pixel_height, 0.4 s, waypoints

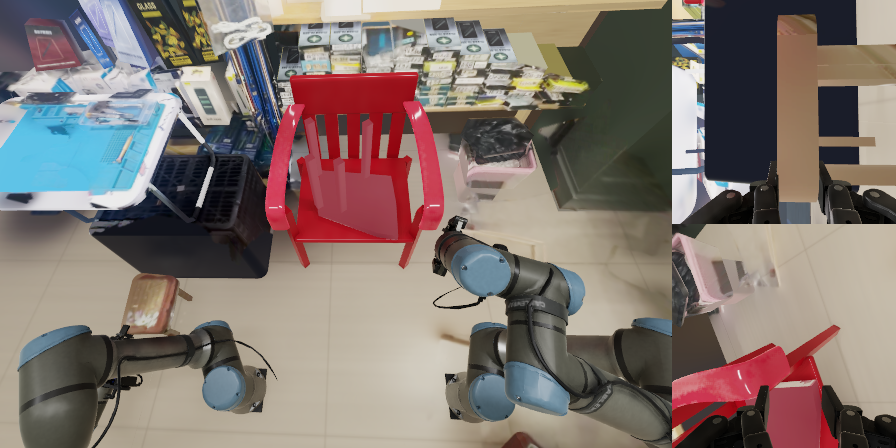R 229 714 334, 12 83 54, -36 55 -76, 48. L -781 1076 193, 21 0 98, 0 100 0, 31. Camera 1226, -5 88 48, 100 6 0

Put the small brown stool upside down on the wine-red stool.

R443241512500500500499 L123328181500500500469
